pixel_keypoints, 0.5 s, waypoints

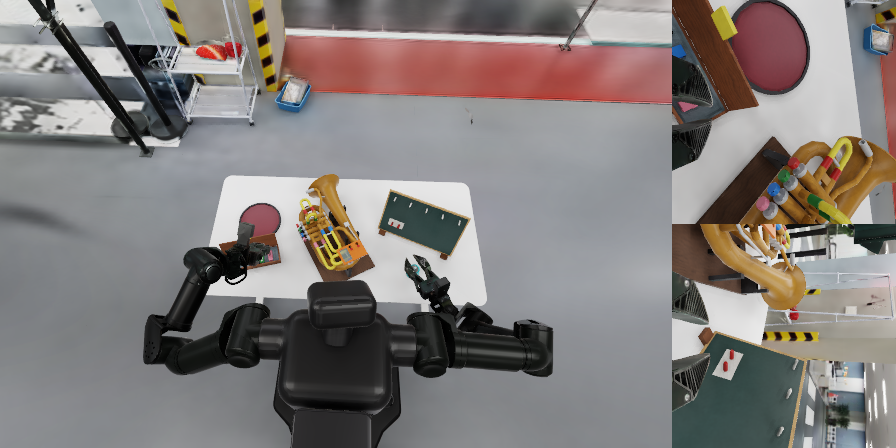R 290 134 1351, -38 -71 60, 92 -35 17, 29. L -280 88 1366, 22 -16 96, 95 24 -18, 14. Camera 1415, -1 -47 -88

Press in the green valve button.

R583578462559545465573536467 L419538512438528506434525506
